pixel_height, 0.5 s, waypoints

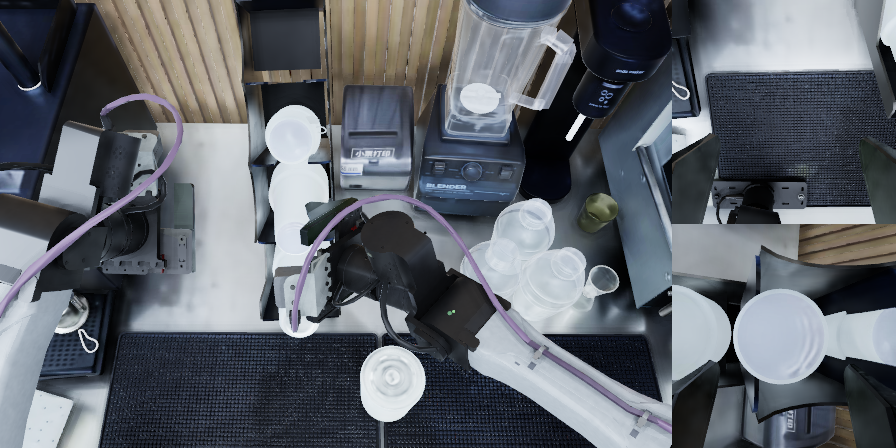R -43 690 327, -80 38 47, -3 -80 61, 80. L -238 636 281, 2 87 49, 100 0 -4, 87. Camera 948, -1 89 45, 100 2 0

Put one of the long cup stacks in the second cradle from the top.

R292229242500501501499
